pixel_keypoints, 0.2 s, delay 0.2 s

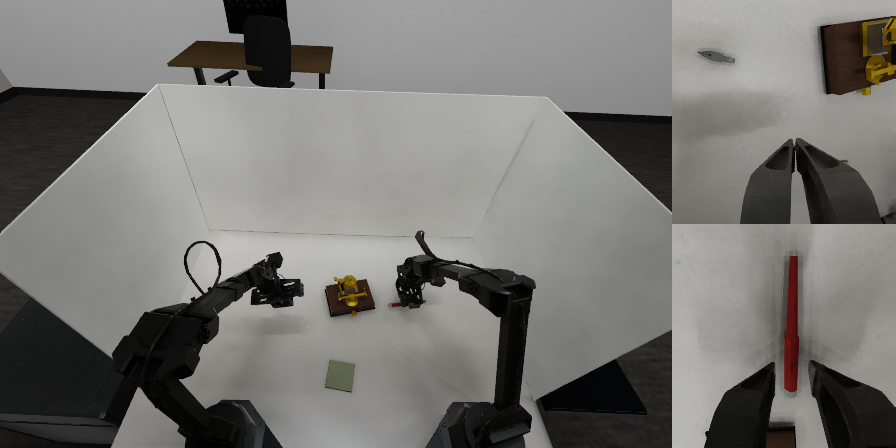R 232 265 1023, -4 70 72, 13 71 -69, 29. L -137 238 883, 31 52 79, 95 -22 -22, 0. Camera 943, 3 -70 -72

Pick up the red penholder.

R573589512563605514568628508 L436598500458618500452619500
